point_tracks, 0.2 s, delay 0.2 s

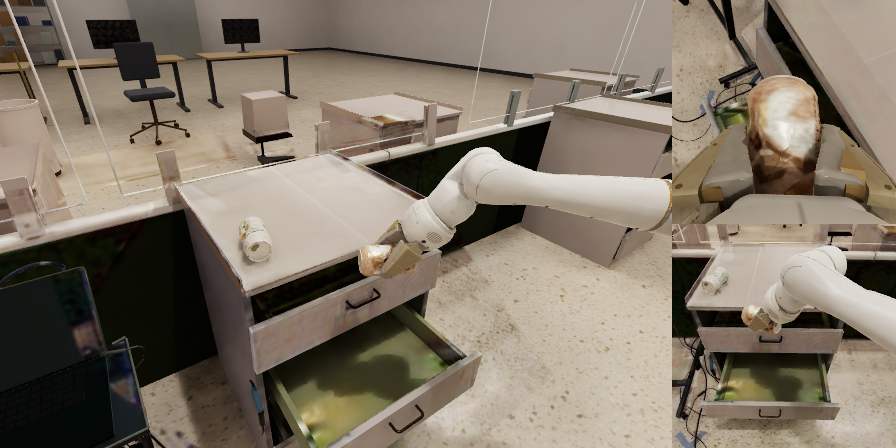R 103 76 764, -66 61 44, -8 -64 77, 60. Camera 1244, 0 -86 -50
0: (429.2, 225.3, 0.711)
1: (388.8, 274.2, 0.733)
2: (381.9, 247.0, 0.794)

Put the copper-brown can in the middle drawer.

0: (430.1, 248.1, 0.734)
1: (390.2, 292.2, 0.763)
2: (385.4, 268.1, 0.817)
